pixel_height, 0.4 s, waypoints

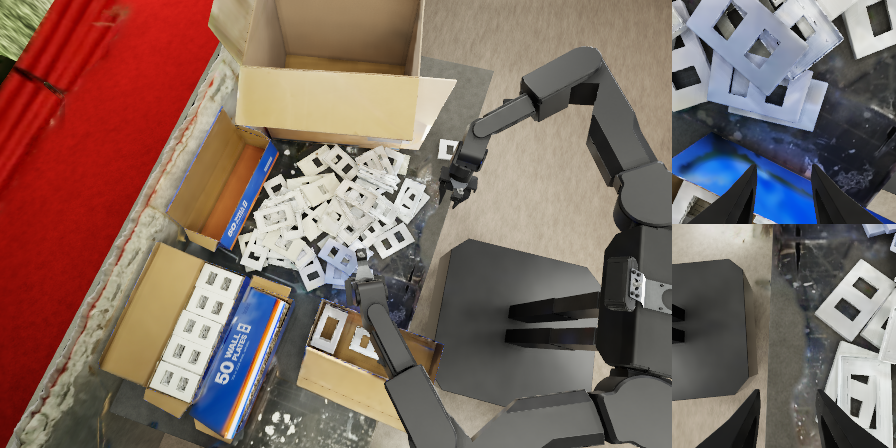R 308 1128 364, -19 82 -54, -94 1 34, 36. L 60 1136 126, -7 98 21, 99 5 14, 37. Camera 1263, -1 97 26, 100 1 0

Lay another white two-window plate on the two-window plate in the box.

R447203134500500500499 L393241104511456498502
